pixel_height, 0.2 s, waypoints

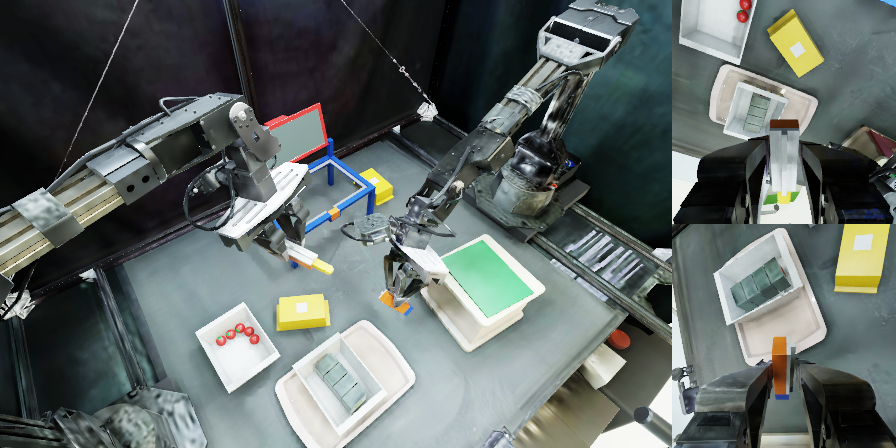R 99 563 311, -33 83 -45, -28 37 89, 18. L -68 417 311, 21 97 -13, 50 1 86, 19. Camera 681, 0 76 65, 100 0 0

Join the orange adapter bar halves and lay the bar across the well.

R392296136502485520483 L290244269501498500481
